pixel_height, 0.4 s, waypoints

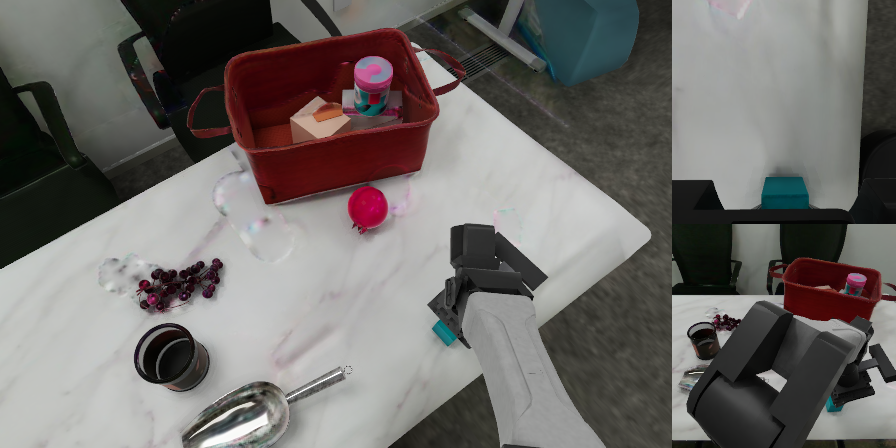R 193 728 199, 29 93 23, 63 0 -78, 37. Camera 771, 0 88 47, 100 0 0

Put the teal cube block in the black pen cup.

R453320062505496500463
